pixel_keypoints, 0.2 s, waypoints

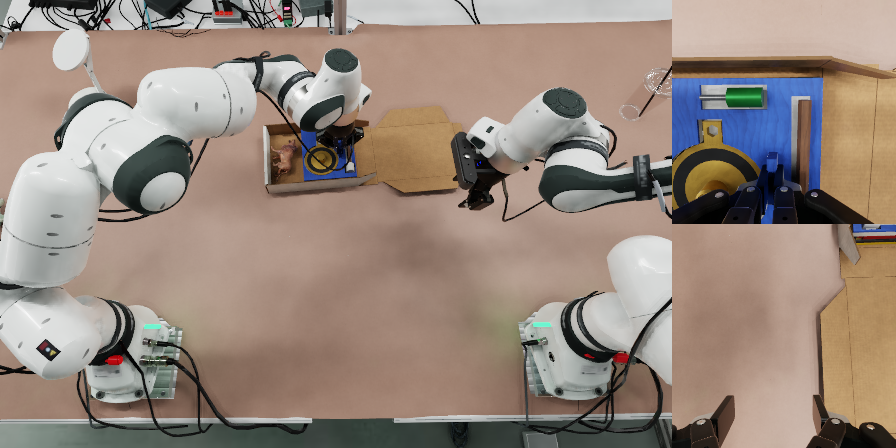R 307 -78 982, -24 36 90, -8 -93 35, 70. L 10 -213 1132, 0 35 94, 100 -8 3, 9. Camera 1037, -1 -34 -94

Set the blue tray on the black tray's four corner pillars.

R651418500627480499620427501 L503352500511388500496389500
